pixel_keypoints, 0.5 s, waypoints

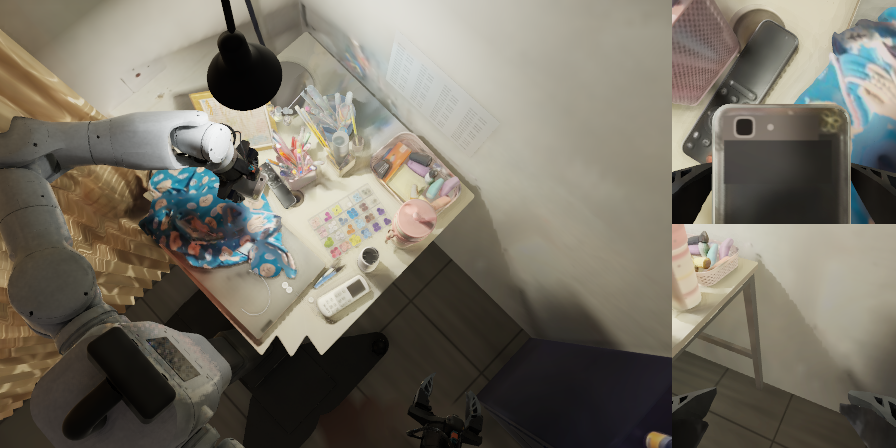R 244 351 953, 34 -62 70, 92 38 -11, 79. L -224 -104 1134, 19 27 94, -37 91 -19, 75. Camera 1172, 0 -19 -98

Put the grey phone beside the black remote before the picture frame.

L393393516408442517417398514
